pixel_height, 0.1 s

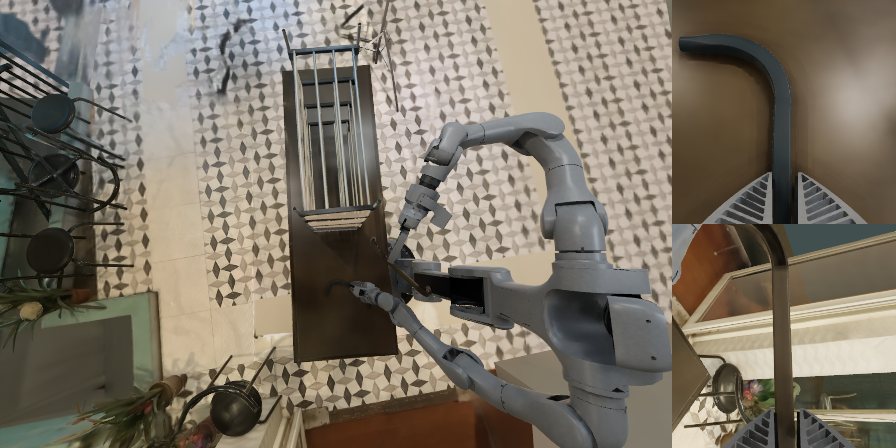R 176 757 -5, -37 38 -85, -28 -92 -29, 13. L 92 1381 -165, -49 86 14, 28 0 96, 13. Camera 1399, 0 99 14, 100 0 0

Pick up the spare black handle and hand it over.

R392258642500500500487 L352286020500500500512
